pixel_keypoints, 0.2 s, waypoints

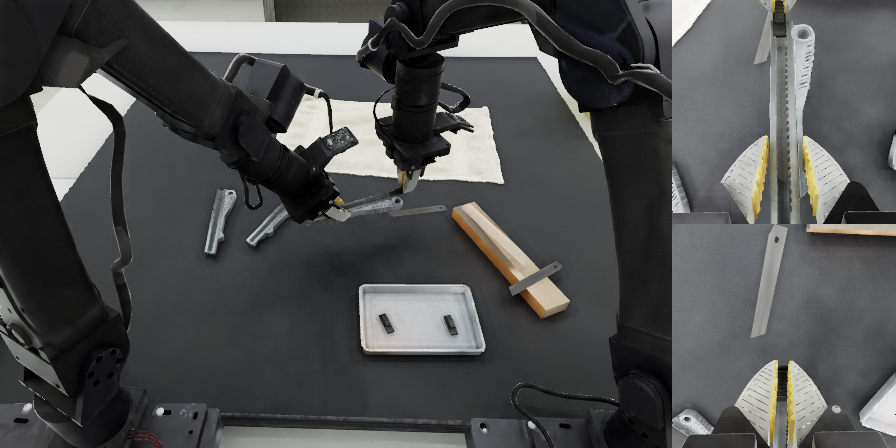R 107 -61 687, 1 72 69, 41 63 -66, 5. L 4 -23 657, 60 37 71, 39 63 -67, 22. Camera 509, 0 -73 -69

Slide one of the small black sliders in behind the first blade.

R577336498563436495569448500 L447419500506482511500470489
